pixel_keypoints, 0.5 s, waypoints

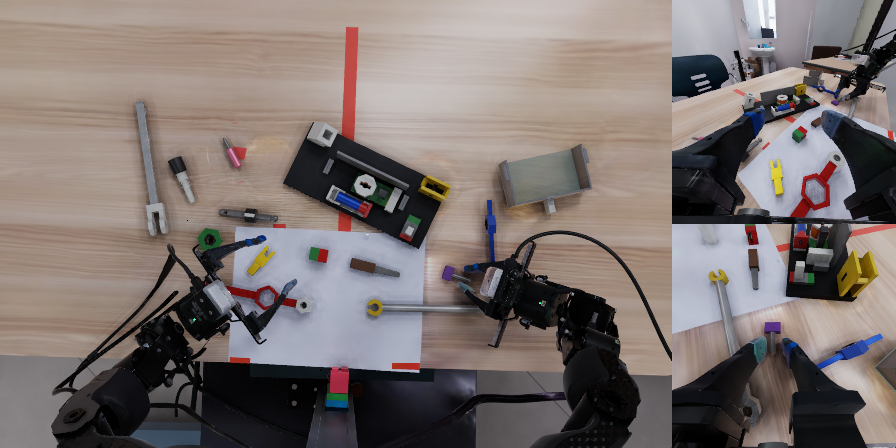R 199 82 1191, -76 -25 60, 36 -93 6, 19. L -85 53 1099, 81 -58 5, 58 81 -5, 69. Camera 1209, 0 -7 -100

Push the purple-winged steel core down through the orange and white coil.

R694613503622587504627569503 L372629500460595500422516500
